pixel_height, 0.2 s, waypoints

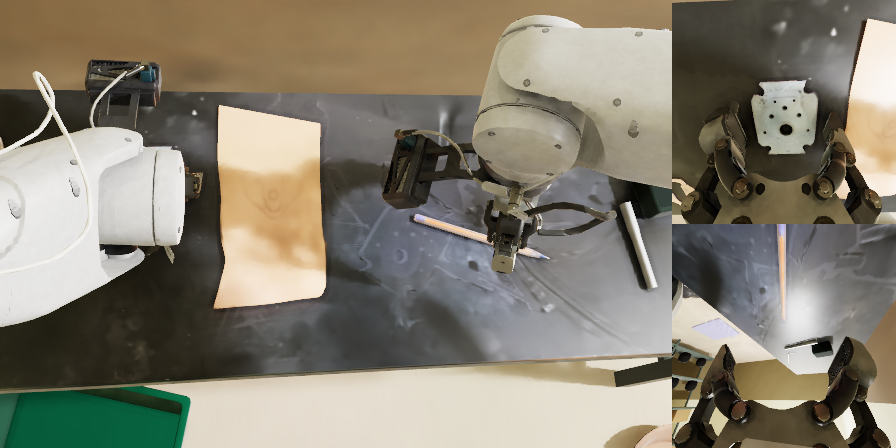R 281 750 245, 25 96 -7, 26 0 97, 120. L -98 835 295, -2 92 39, 100 1 3, 96. Camera 844, 12 95 29, 99 -13 0

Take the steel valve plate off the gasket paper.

R513215094500500500501 L147177021500500500525
